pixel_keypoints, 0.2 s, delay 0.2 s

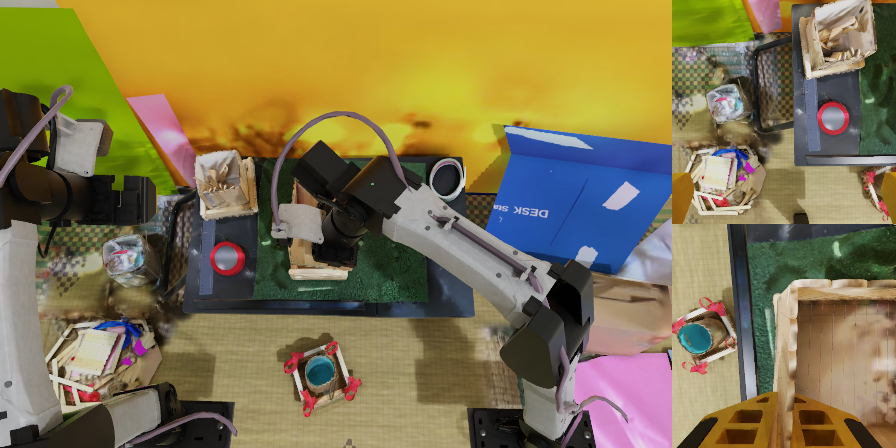R -22 42 767, -31 37 88, 7 -91 41, 2. L -318 -35 650, 2 -3 100, 100 2 -2, 94. Camera 1069, 1 -43 -90

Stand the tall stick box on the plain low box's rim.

R506508502482550505484536502 L221458500314464500233461500
